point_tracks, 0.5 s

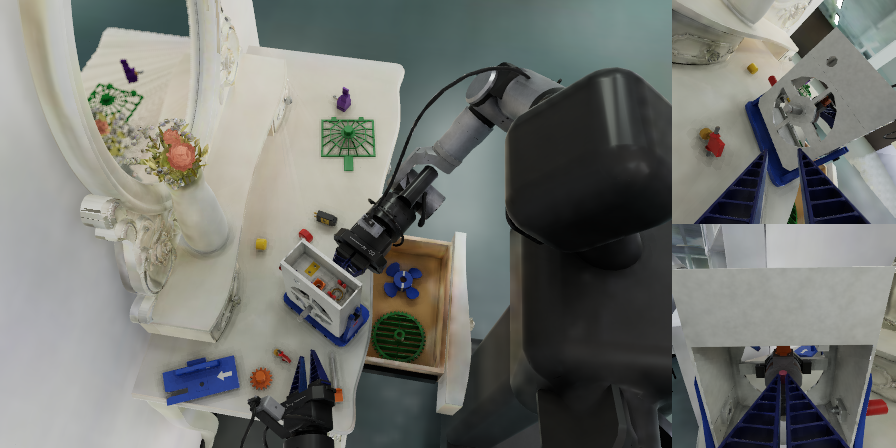R -14 119 1095, -64 66 -40, -77 -58 28, 7. L -56 255 1044, -10 -79 61, 67 -51 -55, 31. Camera 1124, 0 -49 -87
0: (366.2, 243.4, 1.144)
1: (334.3, 287.8, 1.091)
2: (323.9, 279.6, 1.099)
10: (311.0, 421.1, 0.971)
11: (315.5, 352.6, 1.030)
12: (298.3, 362.6, 1.058)

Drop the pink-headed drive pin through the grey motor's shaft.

0: (366.2, 243.7, 1.144)
1: (342.0, 294.1, 1.087)
2: (316.5, 273.8, 1.106)
10: (311.1, 421.1, 0.971)
11: (315.5, 352.5, 1.030)
12: (298.2, 362.7, 1.058)
